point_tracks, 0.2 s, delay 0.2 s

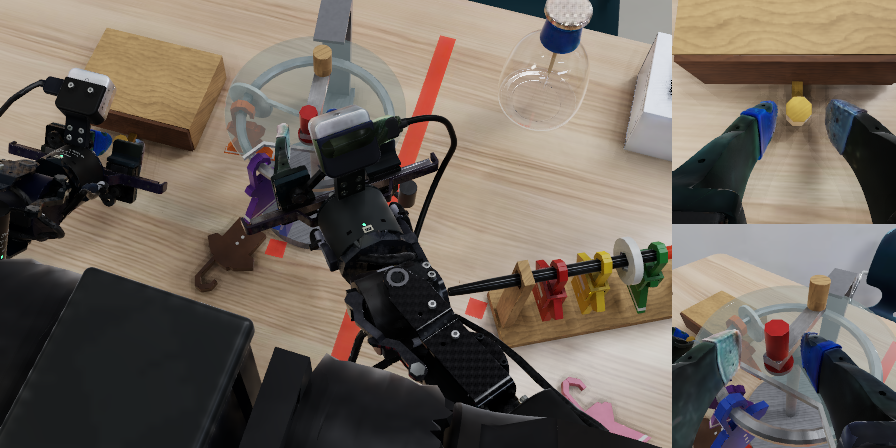R -24 -87 724, -35 -74 57, 93 -32 16, 36. L -233 -86 914, 21 -34 92, 96 26 -13, 32. Camera 800, 0 -45 -89
0: (358.7, 227.2, 0.656)
1: (277.3, 133.7, 0.720)
2: (337.8, 114.0, 0.729)
10: (67.4, 176.8, 0.804)
11: (145.2, 151.2, 0.911)
12: (100.9, 139.6, 0.917)

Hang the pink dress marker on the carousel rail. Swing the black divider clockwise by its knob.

0: (378.7, 252.2, 0.639)
1: (291.2, 156.5, 0.703)
2: (353.2, 135.0, 0.712)
10: (61.9, 168.9, 0.776)
11: (144.1, 143.1, 0.882)
12: (97.3, 130.6, 0.889)
